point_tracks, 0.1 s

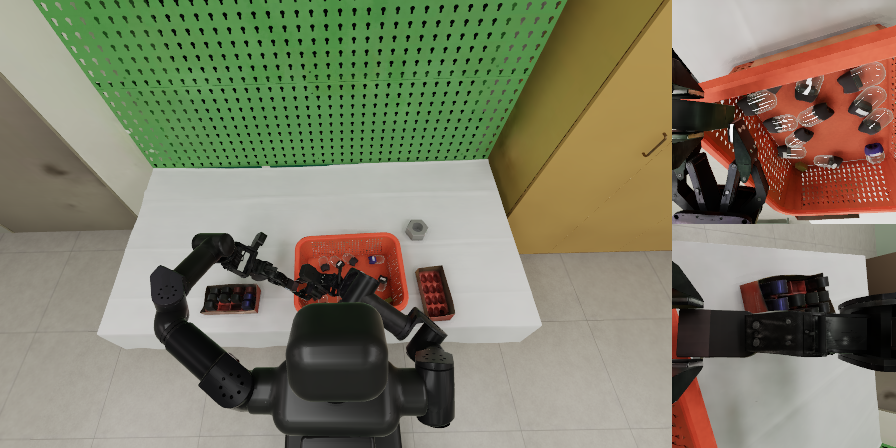R -146 242 1310, -75 16 64, 24 -83 50, 36. L -200 217 1294, 74 49 46, 63 -26 -73, 24. Camera 1403, -2 -53 -85
0: (320.6, 286.0, 1.234)
1: (295.6, 294.3, 1.296)
2: (300.0, 280.6, 1.325)
10: (256.0, 267.9, 1.239)
11: (286.0, 280.8, 1.278)
12: (279.9, 282.4, 1.310)

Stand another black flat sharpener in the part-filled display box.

0: (320.6, 286.1, 1.234)
1: (297.0, 289.9, 1.306)
2: (298.6, 285.1, 1.315)
10: (256.0, 268.0, 1.239)
11: (284.3, 281.3, 1.287)
12: (281.5, 282.1, 1.302)
